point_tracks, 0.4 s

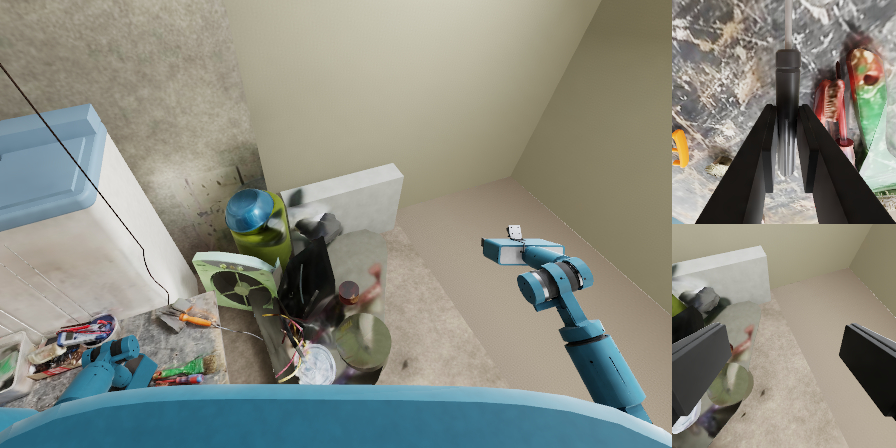R 441 50 863, 5 -13 99, 100 0 -5, 72. L -567 519 972, 2 67 74, 18 -73 66, 12. Base. Camera 1120, -1 -66 -75
0: (523.3, 252.2, 0.744)
1: (482.1, 242.7, 0.865)
2: (517.0, 242.8, 0.860)
10: (129.9, 382.9, 0.883)
11: (152.4, 389.0, 0.983)
12: (146.4, 400.6, 0.962)
base: (0.000, 0.000, 0.000)

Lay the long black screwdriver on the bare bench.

10: (122.8, 381.3, 0.887)
11: (145.2, 389.8, 0.982)
12: (140.7, 396.6, 0.969)
